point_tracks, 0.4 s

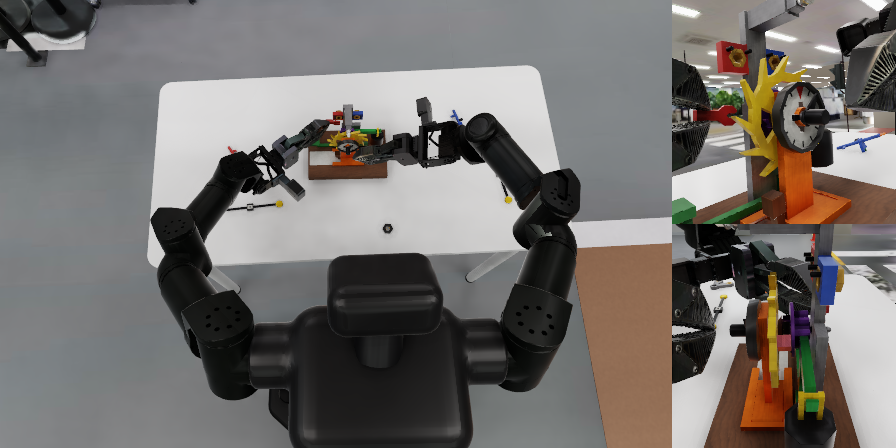R 56 -177 1235, -86 8 50, 50 25 83, 0. L -30 -276 1275, 76 -60 25, -7 30 95, 9. Camera 1250, -1 -30 -95
0: (398.4, 151.0, 1.175)
1: (355.0, 156.6, 1.227)
2: (358.5, 159.4, 1.244)
10: (291.2, 148.4, 1.245)
11: (324.9, 126.7, 1.289)
12: (325.5, 121.4, 1.261)

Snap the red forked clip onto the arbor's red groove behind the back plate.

0: (392.5, 150.6, 1.184)
1: (349.7, 156.4, 1.236)
2: (353.2, 159.1, 1.253)
10: (291.2, 148.4, 1.245)
11: (325.0, 125.9, 1.285)
12: (325.4, 122.2, 1.266)
